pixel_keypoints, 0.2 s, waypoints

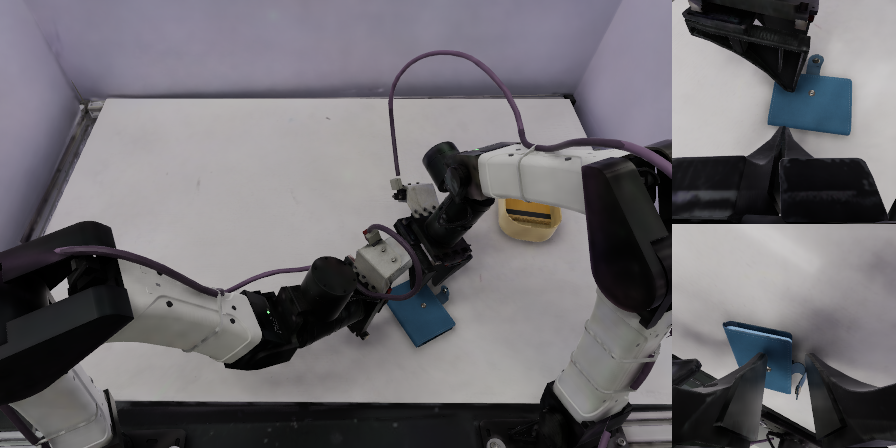R 151 94 778, -33 59 74, 84 -18 52, 38. L 75 114 717, 72 -20 67, 61 63 -48, 0. Camera 705, 0 -59 -80

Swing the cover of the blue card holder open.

R626523497577588500600577496 L488659517547627517539613517
